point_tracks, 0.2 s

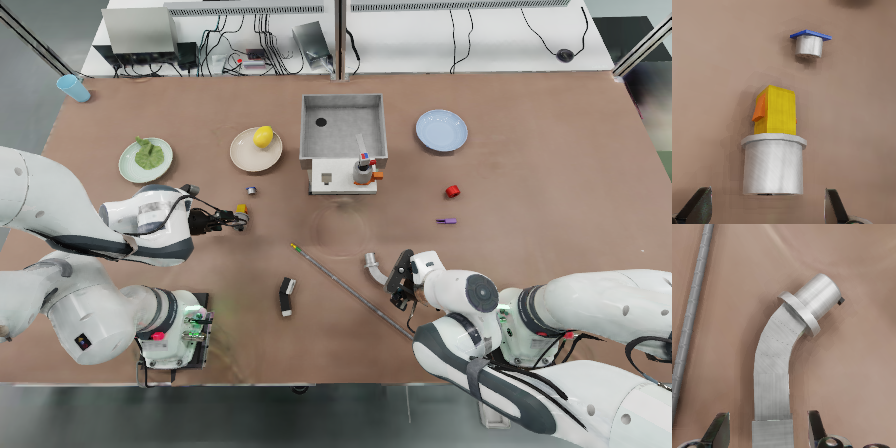R 184 183 856, -25 16 96, 49 -83 26, 52. L -350 -1 923, 43 2 90, 85 -36 -39, 72. Camera 937, -1 -35 -94
0: (417.4, 286.3, 0.741)
1: (391.6, 294.9, 0.846)
2: (401.8, 273.9, 0.865)
10: (196.9, 222.5, 0.814)
11: (238.9, 218.4, 0.905)
12: (219.2, 228.6, 0.941)

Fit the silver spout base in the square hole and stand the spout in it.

0: (413.0, 285.7, 0.759)
1: (388.6, 294.2, 0.864)
2: (398.5, 273.4, 0.883)
10: (202.3, 223.0, 0.831)
11: (242.8, 218.6, 0.922)
12: (223.2, 228.6, 0.957)
